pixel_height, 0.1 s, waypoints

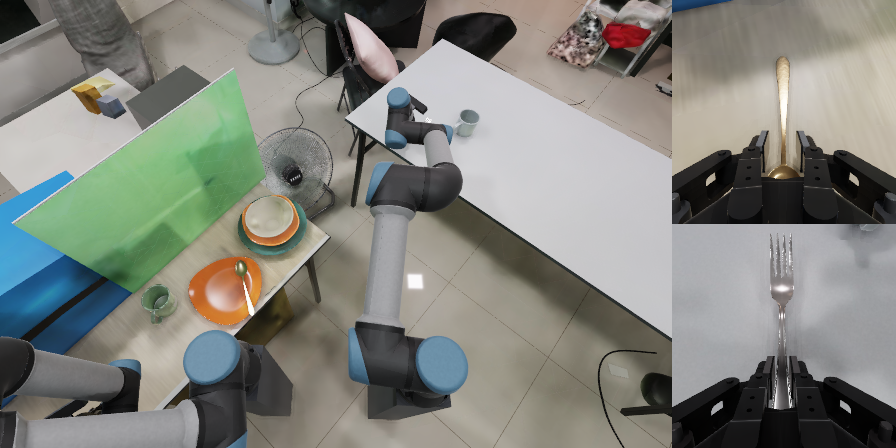R 307 1171 1074, 31 91 28, 67 0 -75, 13. L -652 1182 63, -30 87 40, 81 1 58, 26. Camera 1229, 1 87 49, 100 -1 0

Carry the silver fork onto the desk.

R410130077500501500487 L096410056501501499502
